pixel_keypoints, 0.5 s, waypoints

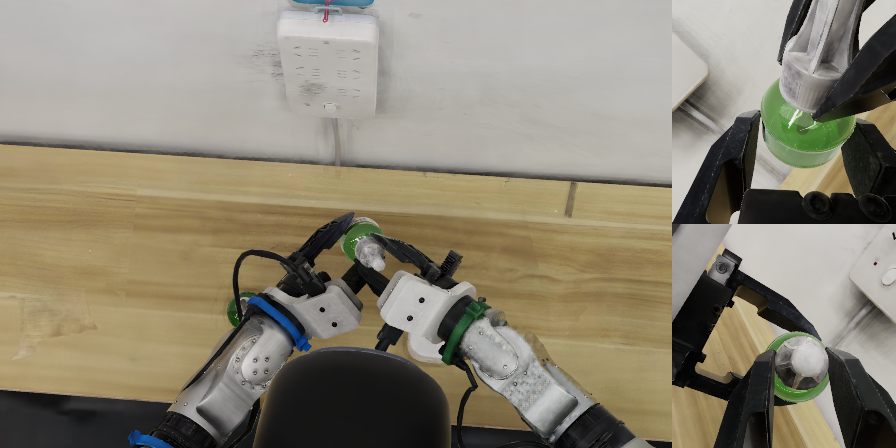R 37 30 1035, -71 -55 44, 51 -83 -21, 26. L 25 17 1068, 63 -69 36, 55 72 42, 43. Camera 1175, 0 -28 -96

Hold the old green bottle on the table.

R609687505523568499551533507 L457669506542561501513511506
